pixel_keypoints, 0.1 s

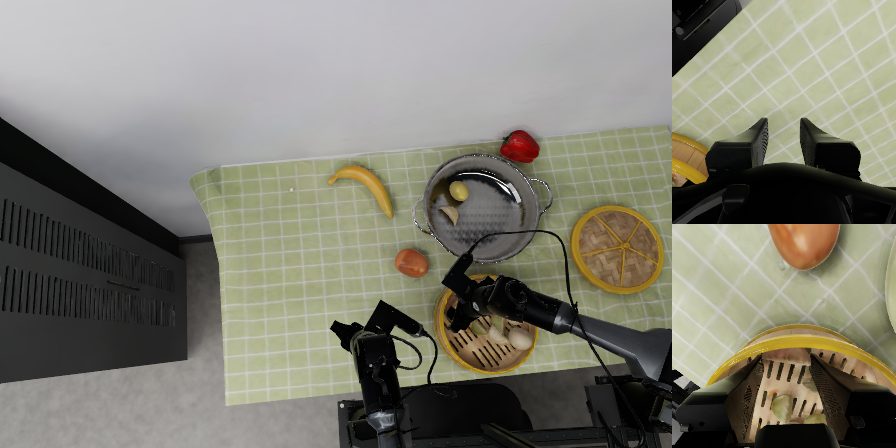R 279 188 1001, -14 26 96, 65 -71 28, 53. L 54 241 896, -2 18 98, -85 -52 8, 29. Camera 1058, 0 -26 -97

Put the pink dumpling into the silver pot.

R651614466618636471634604469 L531683500515664500537685500
